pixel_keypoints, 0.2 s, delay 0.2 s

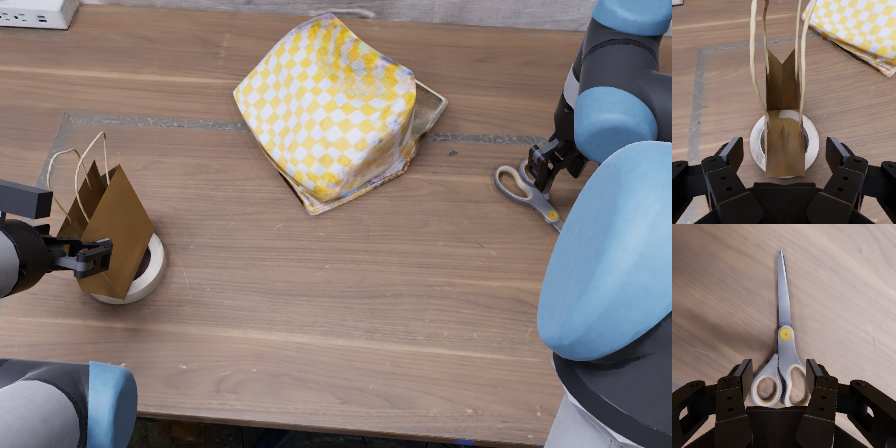R 310 -69 956, 0 54 84, -87 41 -26, 48. L -309 19 812, 17 -11 98, 97 22 -14, 72. Camera 847, 0 -54 -84

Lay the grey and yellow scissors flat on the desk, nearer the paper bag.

R748339500742411501702442500 L154559451262547458185518459
